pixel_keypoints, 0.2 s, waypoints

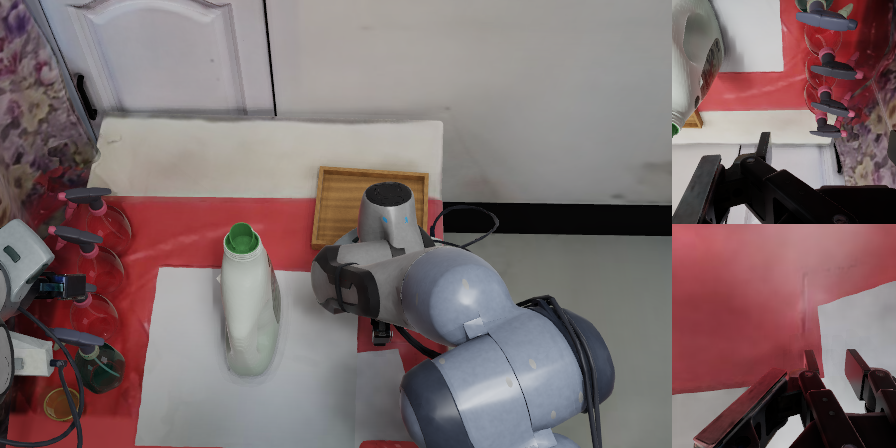R 77 193 1474, 0 69 72, -1 72 -69, 29. L -399 81 1143, 4 3 100, -100 -2 4, 87. Camera 1420, 0 -51 -86

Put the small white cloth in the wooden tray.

R541596507538649504540678506 L172594500170587500251589500
